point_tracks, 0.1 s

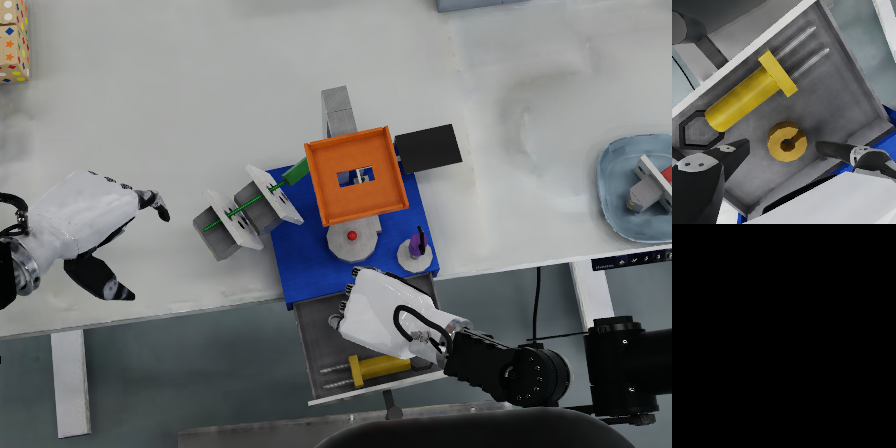R 42 125 1136, -12 26 96, -91 -42 0, 46, tips -15 111 193, -15 183 201, -26 128 150, -48 134 144, -69 139 137. L -199 30 1022, 60 44 67, 36 -89 27, 83, tips 57 104 193, 57 206 200, 60 135 146, 80 139 136, 101 145 128. Camera 1181, 0 -29 -96
0: (389.7, 313.2, 1.022)
1: (397.5, 342.9, 1.137)
2: (346.0, 319.1, 1.136)
3: (-0.015, 0.111, 0.193)
4: (-0.015, 0.183, 0.201)
5: (-0.026, 0.128, 0.150)
6: (-0.048, 0.134, 0.144)
7: (-0.069, 0.139, 0.137)
10: (57.3, 200.5, 0.942)
11: (167.0, 209.5, 1.036)
12: (126.6, 297.4, 1.008)
13: (0.057, 0.104, 0.193)
14: (0.057, 0.206, 0.200)
15: (0.060, 0.135, 0.146)
16: (0.080, 0.139, 0.136)
17: (0.101, 0.145, 0.128)

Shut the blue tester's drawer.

0: (392.7, 317.5, 1.012)
1: (404.1, 350.5, 1.125)
2: (346.9, 325.3, 1.127)
3: (-0.015, 0.112, 0.193)
4: (-0.015, 0.182, 0.201)
10: (57.1, 200.1, 0.942)
11: (167.4, 208.1, 1.036)
12: (125.6, 298.5, 1.008)
13: (0.057, 0.105, 0.193)
